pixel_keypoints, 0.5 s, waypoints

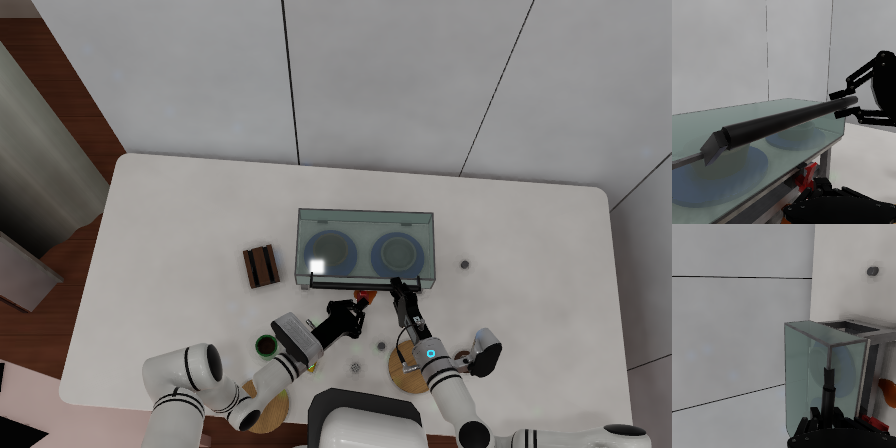R 115 122 1149, -31 -68 67, -2 71 71, 18. L 56 163 1227, 71 -51 49, 68 68 -28, 0. Camera 1284, 1 -39 -92

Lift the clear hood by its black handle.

R587655484560575492560593487 L484671501529624502523613502
